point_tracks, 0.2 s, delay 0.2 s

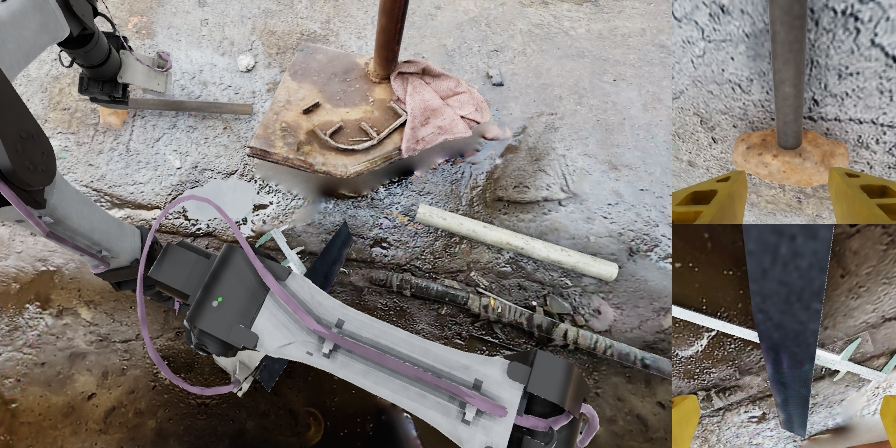R -67 117 559, 6 23 97, -82 -54 18, 93. L -383 -247 718, -16 7 98, -5 100 -8, 42. Camera 708, -1 -28 -96
0: (268.7, 304.9, 0.442)
1: (320.8, 331.7, 0.549)
2: (256.2, 284.9, 0.569)
10: (93.8, 54.2, 0.600)
11: (121.3, 103.4, 0.716)
12: (124.4, 69.9, 0.720)

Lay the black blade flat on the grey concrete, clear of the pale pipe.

0: (286.2, 307.3, 0.511)
1: (325.7, 331.5, 0.619)
2: (267.4, 289.7, 0.636)
10: (93.7, 54.2, 0.600)
11: (121.1, 103.7, 0.716)
12: (124.2, 69.7, 0.720)
